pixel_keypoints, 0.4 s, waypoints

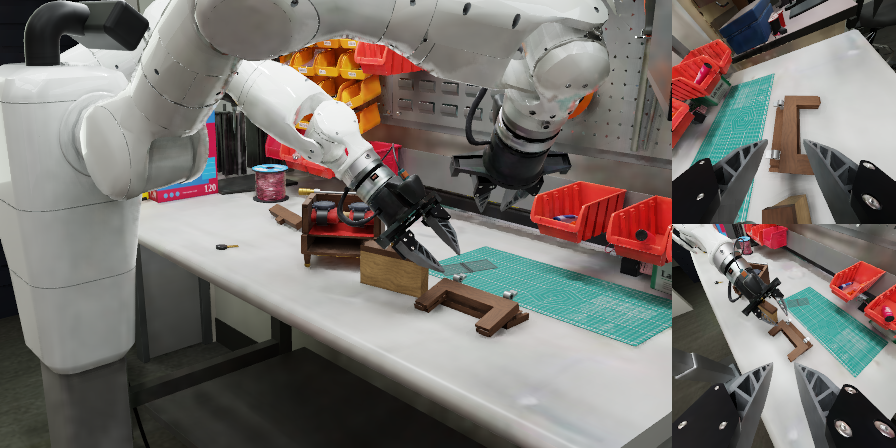R 212 -21 965, -6 54 84, 100 -2 9, 25. L 181 58 1192, 67 73 -15, -68 51 -52, 43. Camera 471, 0 -96 -28

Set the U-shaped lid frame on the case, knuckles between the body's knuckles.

R681395500638478500674477500 L567483493605577493627548490
